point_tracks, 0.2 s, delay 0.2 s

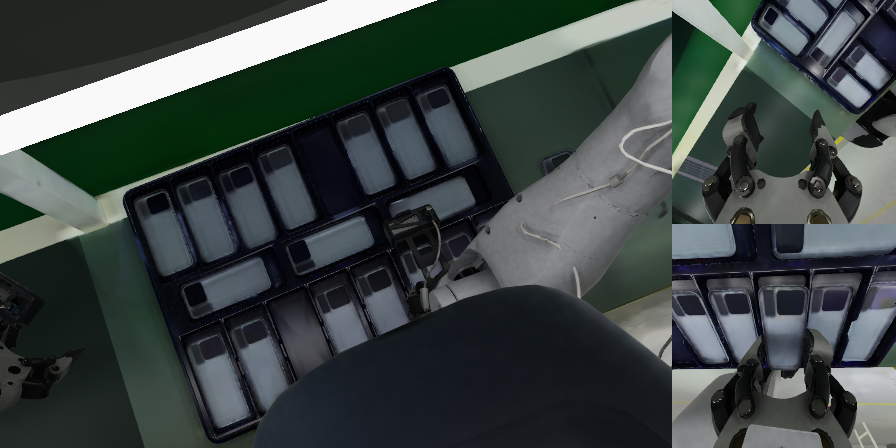R 141 93 932, -8 0 100, 93 -37 7, 52. L -349 141 784, 24 -26 93, 87 48 -9, 68. Camera 1003, 0 -20 -98
0: (455.5, 297.1, 0.812)
1: (411.0, 297.3, 0.929)
2: (456.3, 278.8, 0.935)
10: (-25.8, 389.3, 0.672)
11: (79.6, 357.5, 0.780)
12: (19.6, 322.0, 0.788)

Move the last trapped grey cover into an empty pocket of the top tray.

0: (453.1, 297.3, 0.820)
1: (413.4, 296.3, 0.937)
2: (449.6, 280.7, 0.942)
10: (-26.5, 390.7, 0.673)
11: (79.0, 359.0, 0.781)
12: (18.6, 323.5, 0.789)
